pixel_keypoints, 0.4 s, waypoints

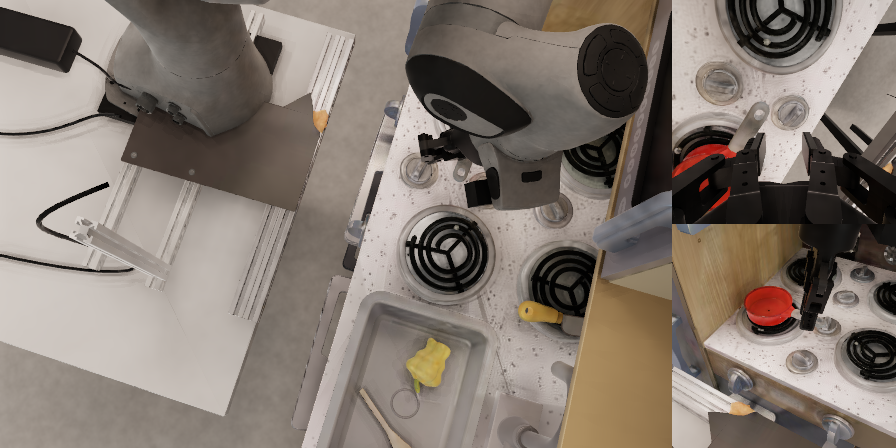R 141 -90 788, -20 7 98, -97 14 -21, 33. Camera 909, 0 -22 -98

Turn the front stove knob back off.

R623363535600375531573434526
